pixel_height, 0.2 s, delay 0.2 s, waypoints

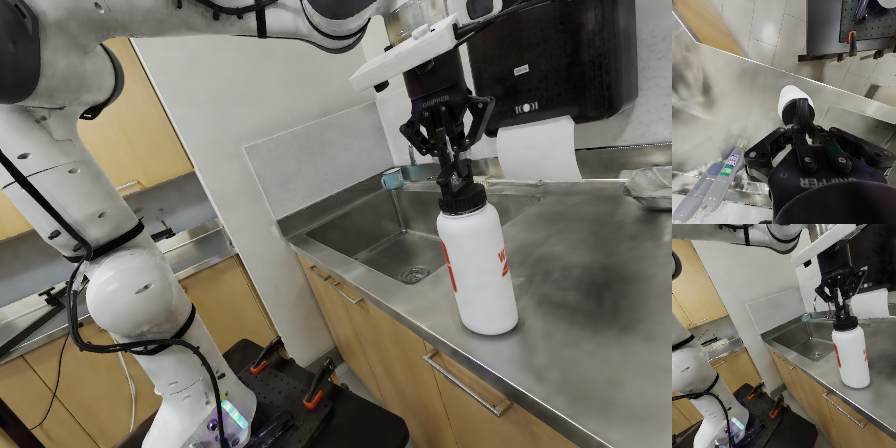R 148 112 438, 0 100 0, -69 0 72, 18. Camera 641, -10 29 95, 94 34 0

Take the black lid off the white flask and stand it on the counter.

R471134576500500499482
